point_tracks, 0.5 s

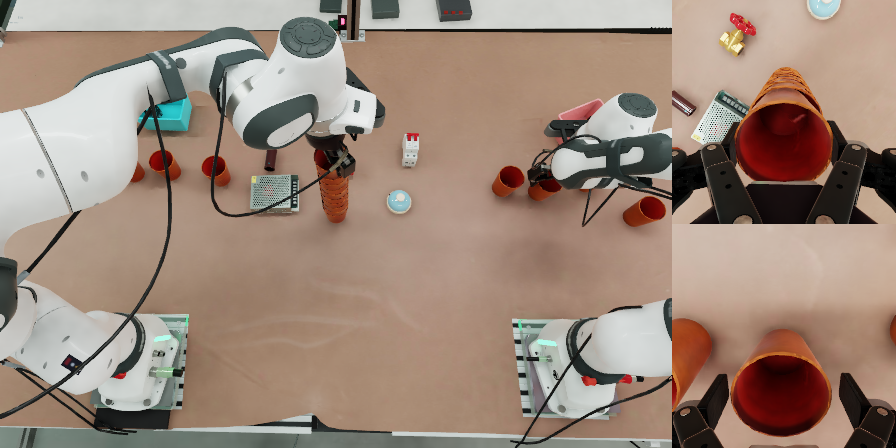R 575 -108 1088, 1 32 95, 100 2 -2, 88. L -10 -132 828, 8 28 96, 59 76 -27, 68. Camera 1061, -1 -32 -95
0: (571.9, 163.8, 0.975)
1: (527.7, 184.0, 1.089)
2: (567.9, 184.6, 1.087)
10: (325.2, 131.0, 0.713)
11: (344.1, 175.5, 0.816)
12: (318.8, 144.9, 0.840)

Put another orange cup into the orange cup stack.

0: (572.3, 163.9, 0.972)
1: (527.8, 184.1, 1.087)
2: (568.2, 184.6, 1.085)
10: (333.5, 133.4, 0.730)
11: (343.3, 171.5, 0.837)
12: (329.8, 155.0, 0.851)
